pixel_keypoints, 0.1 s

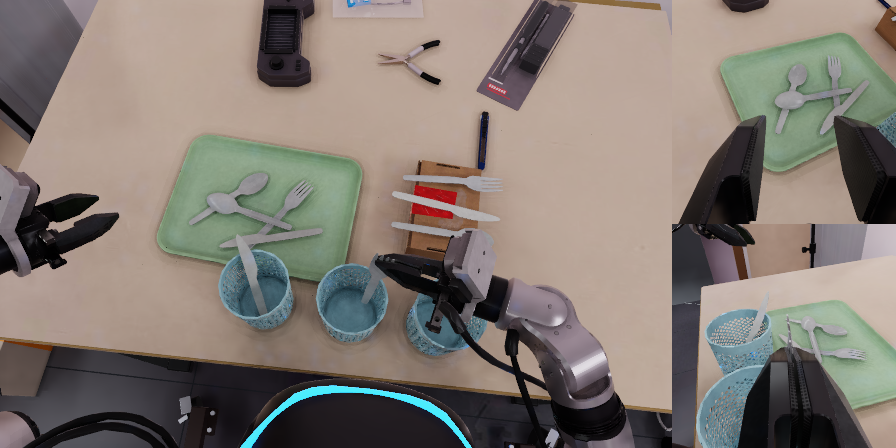R 57 45 508, -92 -29 26, 38 -82 43, 2. L -288 -17 540, 60 -41 69, 78 51 -37, 40. Camera 669, 0 -38 -92

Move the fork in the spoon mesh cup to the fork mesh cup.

R637621539534585555538566550 L154545500280498498250460501
